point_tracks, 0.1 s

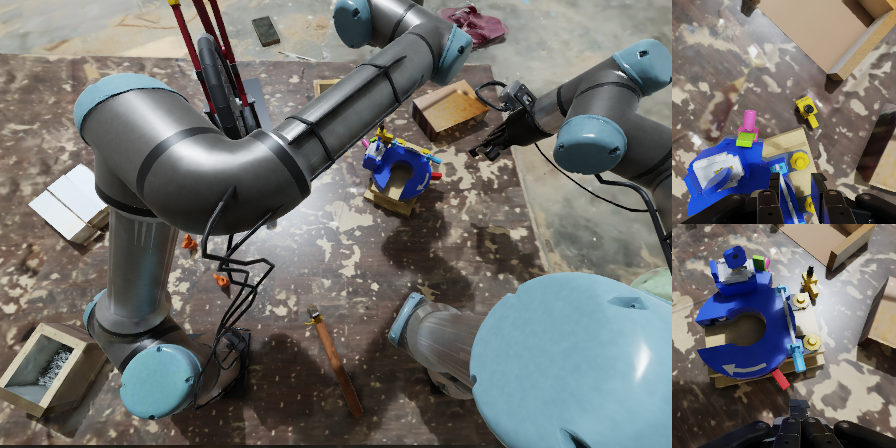R 342 -177 677, -29 14 95, 62 -73 30, 0. L 154 -316 724, 13 42 90, 69 -69 22, 29. Camera 780, 2 -36 -93
0: (521.0, 129.0, 0.564)
1: (473.7, 154.3, 0.674)
2: (477.5, 148.9, 0.680)
10: (398.1, 59.9, 0.616)
11: (400.6, 97.9, 0.730)
12: (388.5, 109.0, 0.719)

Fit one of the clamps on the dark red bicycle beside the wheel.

0: (521.1, 128.9, 0.563)
1: (473.7, 154.2, 0.674)
2: (477.6, 148.8, 0.680)
10: (396.5, 60.3, 0.647)
11: (399.7, 95.9, 0.761)
12: (391.6, 108.5, 0.746)
